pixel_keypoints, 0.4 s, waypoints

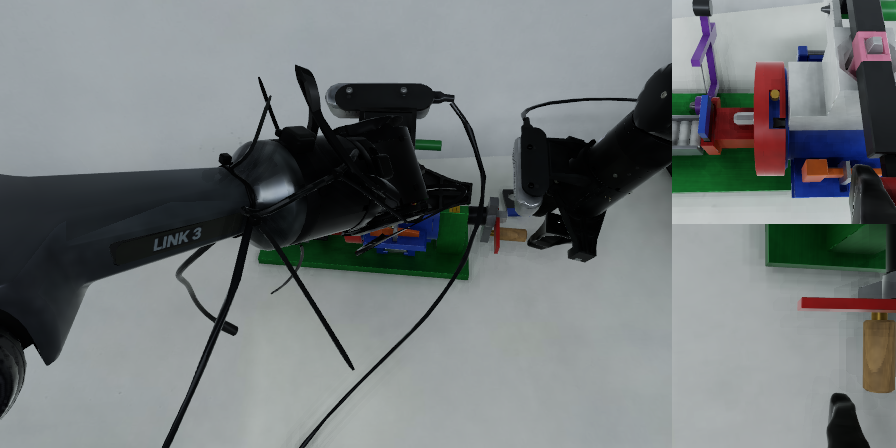R 237 1 654, -24 44 86, 14 -86 48, 36. L 58 -30 571, 14 -2 99, 99 6 -14, 14. Camera 547, -5 -69 -72

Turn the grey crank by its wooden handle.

R741445558679549549679485549 L550449500570458501542455499
